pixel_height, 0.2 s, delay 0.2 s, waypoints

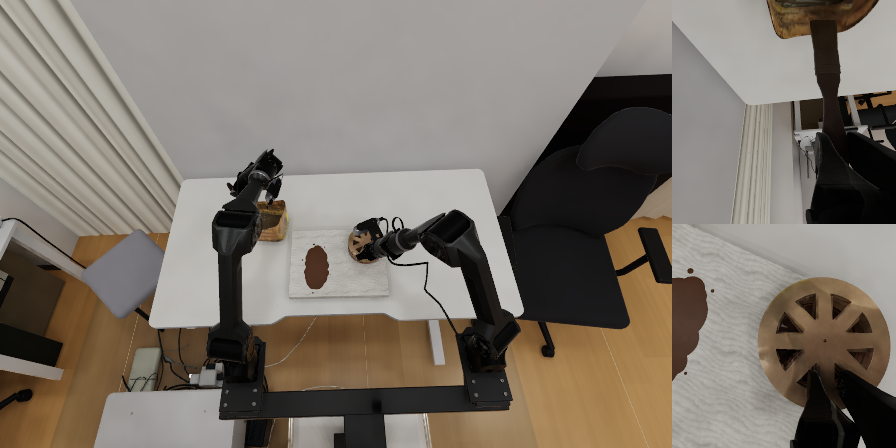R 92 1086 538, -18 91 38, 91 0 42, 22. L -345 936 681, -65 75 13, -18 1 -98, 19. Camera 1166, -2 86 51, 100 3 0

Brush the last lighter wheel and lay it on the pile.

R375248110500501501499 L242201169504500497481
